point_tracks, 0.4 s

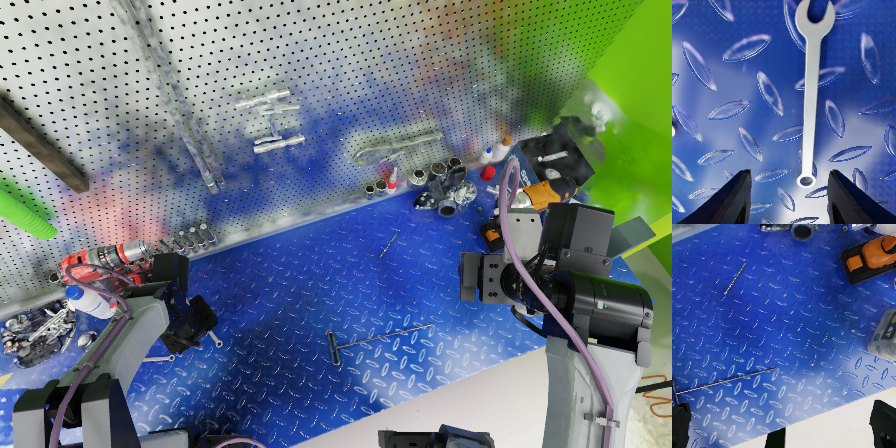R 244 73 605, -2 -3 100, 100 2 2, 90. L -290 230 825, -1 45 89, 75 -59 30, 38. Camera 892, 1 -44 -90
0: (533.9, 285.1, 0.485)
1: (457.9, 270.4, 0.604)
2: (527.6, 271.6, 0.607)
10: (179.7, 319.2, 0.718)
11: (211.0, 323.0, 0.834)
12: (187.7, 341.5, 0.816)

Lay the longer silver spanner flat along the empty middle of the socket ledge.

10: (185.9, 320.8, 0.727)
11: (213.1, 320.0, 0.847)
12: (190.5, 338.5, 0.829)
